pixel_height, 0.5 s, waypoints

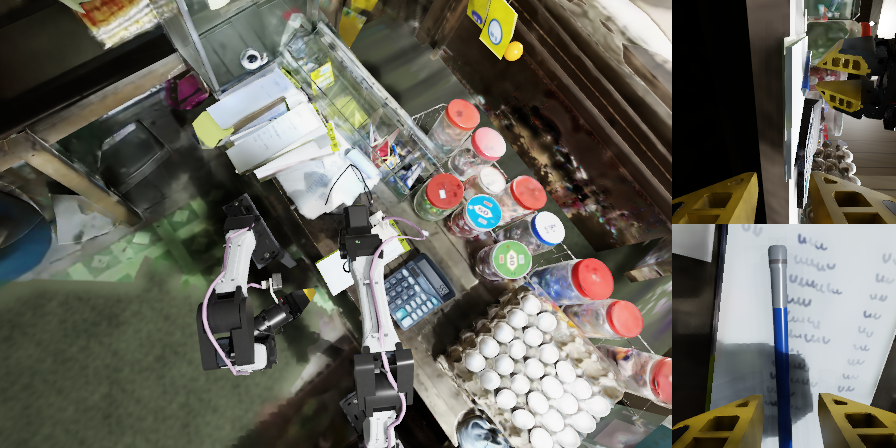R 79 920 123, 16 98 11, 69 -3 -73, 27. L -67 947 15, 83 15 54, 12 -99 8, 27. Camera 955, 0 98 21, 100 0 0

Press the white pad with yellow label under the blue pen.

R382276129500501502523 L311293008500501500501
